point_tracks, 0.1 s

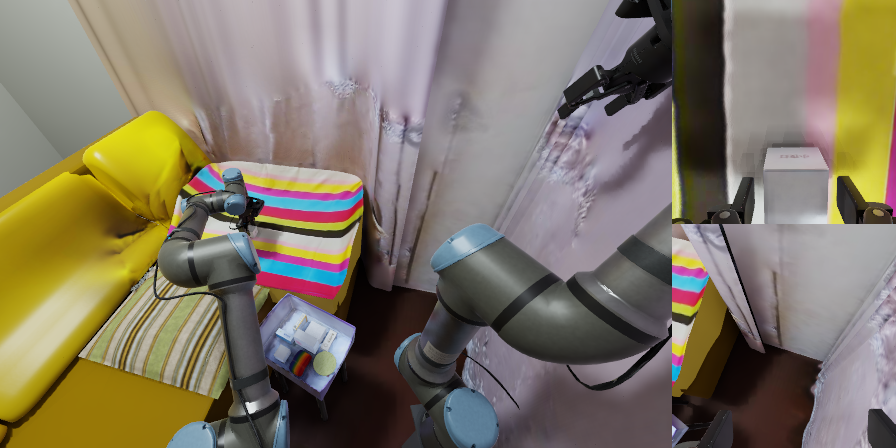R 465 -207 535, -1 28 96, 100 -8 4, 88. L -397 25 1321, 3 71 71, -22 70 -68, 58. Camera 977, -3 -71 -71
0: (652.6, 60.9, 0.420)
1: (555.7, 115.6, 0.533)
2: (610.9, 111.8, 0.537)
10: (243.7, 210.2, 1.236)
11: (246.8, 235.4, 1.295)
12: (254.0, 223.5, 1.348)

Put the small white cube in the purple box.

10: (244.4, 211.5, 1.243)
11: (248.3, 235.1, 1.307)
12: (253.8, 226.0, 1.348)
